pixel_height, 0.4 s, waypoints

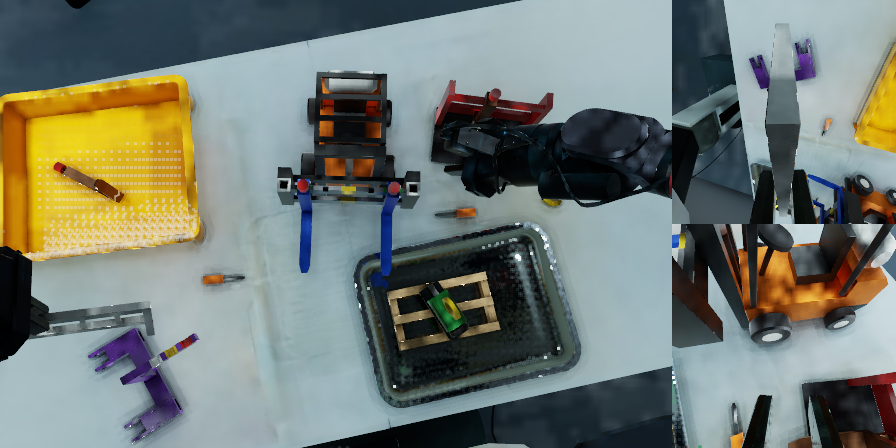R 195 877 292, -62 75 22, 24 -8 97, 27. L -352 667 28, 23 94 -24, -23 29 93, 10. Camera 992, 0 98 21, 100 0 0

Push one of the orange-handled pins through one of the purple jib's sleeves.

R495205058489467483501 L035318325500500500490
